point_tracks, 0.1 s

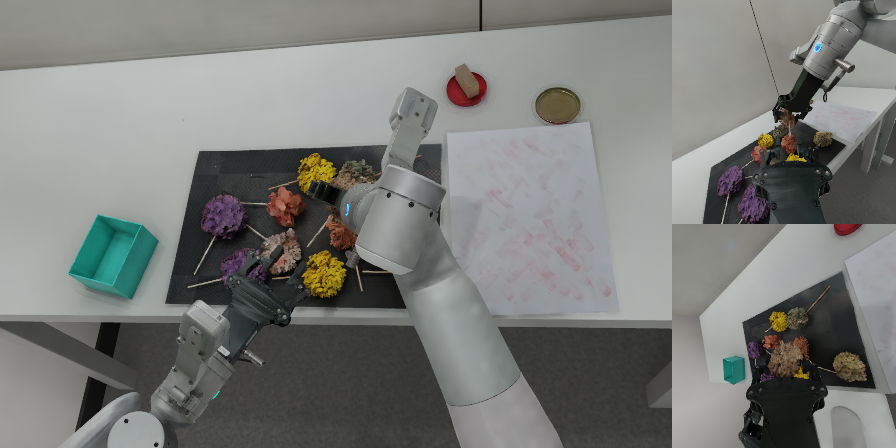R 6 -31 833, -19 -11 97, 89 39 22, 51. L -62 51 795, 57 -74 35, 82 54 -20, 28. Camera 853, -19 -44 -88
0: (362.7, 208.3, 0.716)
1: (316.2, 189.2, 0.825)
2: (365.2, 210.9, 0.841)
10: (224.4, 344.0, 0.753)
11: (301.7, 276.4, 0.790)
12: (270.3, 254.9, 0.800)

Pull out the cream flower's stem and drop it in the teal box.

0: (363.3, 208.1, 0.715)
1: (331.2, 195.2, 0.829)
2: (351.8, 204.2, 0.835)
10: (225.2, 344.5, 0.755)
11: (302.2, 277.2, 0.792)
12: (271.0, 255.8, 0.802)
